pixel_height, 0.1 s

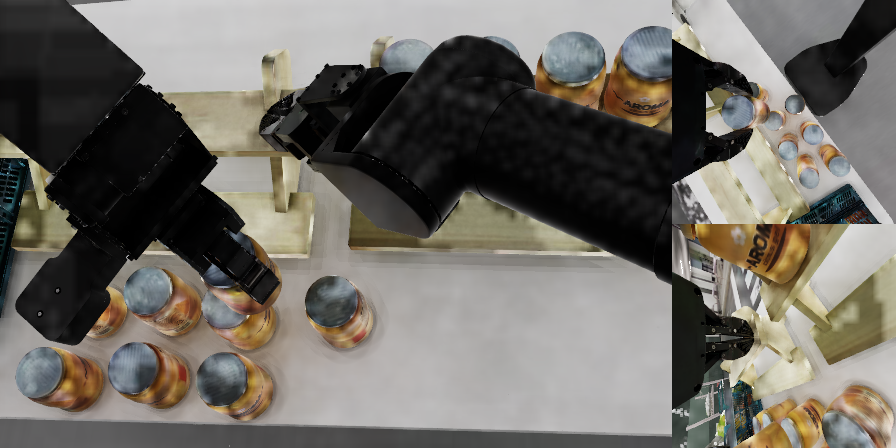R -197 701 401, -56 70 45, -63 0 -78, 0. L -227 664 225, 0 100 0, -78 0 62, 64. Camera 853, -18 92 36, 98 19 0

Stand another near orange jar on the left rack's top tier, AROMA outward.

R282127146498500499500 L229249195500519499488
